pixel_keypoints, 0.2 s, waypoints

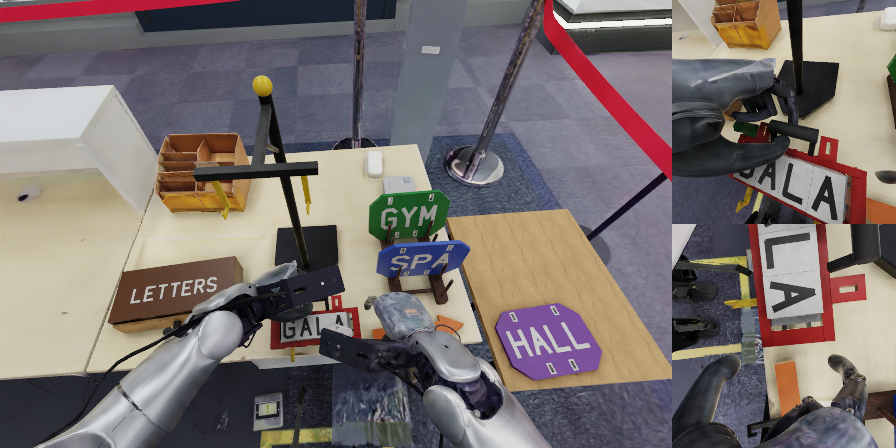R 66 200 564, -22 52 83, 2 -84 54, 76, tips 71 60 133, 64 162 132, 38 110 68, 21 117 74, -1 120 70. L -47 151 580, 57 59 57, 5 67 -74, 10, tips 54 -121 123, 41 -139 134, 17 -115 74, -1 -124 83, -22 -128 77. Camera 638, -3 -58 -82

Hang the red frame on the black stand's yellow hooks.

R559631501537701497534619503t500501500i500501500 L420573459466623482466608469t500501500i500500500r500500500l500500500
